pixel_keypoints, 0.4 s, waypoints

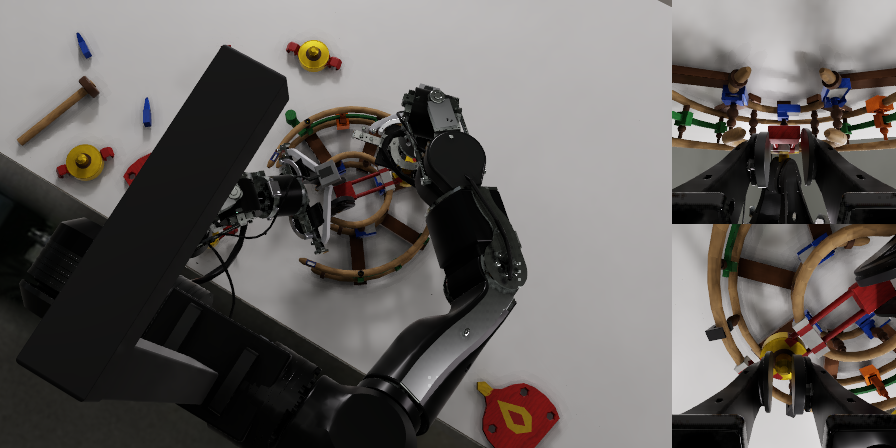R 104 -81 1147, 2 20 98, -94 -32 8, 16. L 10 -46 1160, 73 -12 67, -34 -92 20, 28. Camera 1193, 0 -21 -98

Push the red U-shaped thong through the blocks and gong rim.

R577381500581422500561412500 L451463499508430499518469499
